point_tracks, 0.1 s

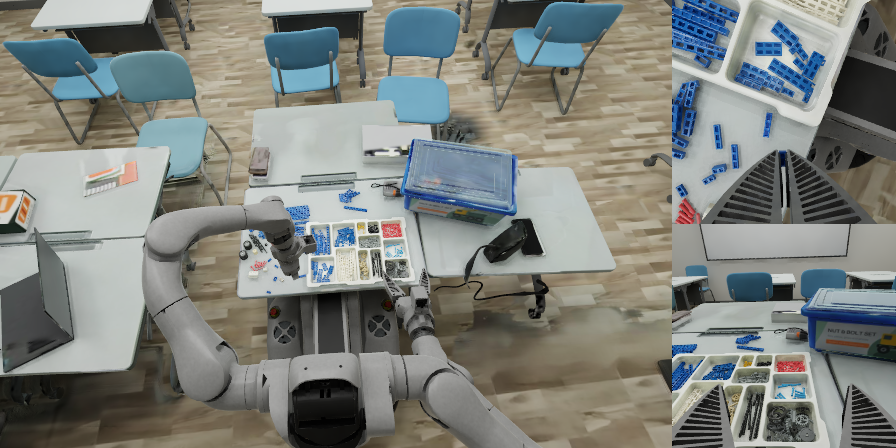R 219 158 1205, -6 -59 80, 100 -6 4, 119. L -145 183 1312, 4 53 85, 41 76 -50, 5. Camera 1271, -3 -53 -85
0: (412.4, 301.2, 1.109)
1: (382.5, 274.4, 1.202)
2: (425.1, 271.6, 1.207)
10: (289.9, 260.8, 1.211)
11: (296.0, 279.0, 1.306)
12: (293.5, 273.1, 1.319)

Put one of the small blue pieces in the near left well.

10: (296.8, 260.3, 1.214)
11: (302.0, 278.4, 1.310)
12: (299.7, 273.0, 1.321)
